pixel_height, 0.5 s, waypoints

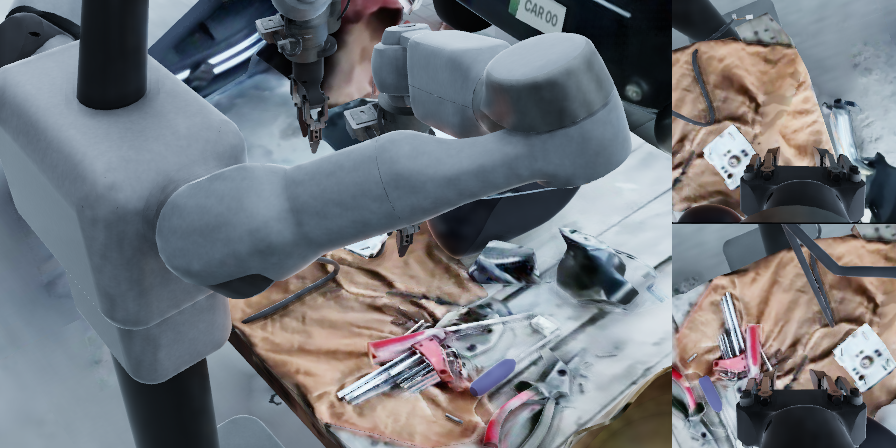R 89 859 923, 0 100 0, -33 0 95, 49. L -45 860 1176, 0 100 0, -34 0 94, 50. Camera 1015, 0 67 75, 100 0 0

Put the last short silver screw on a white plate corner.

done
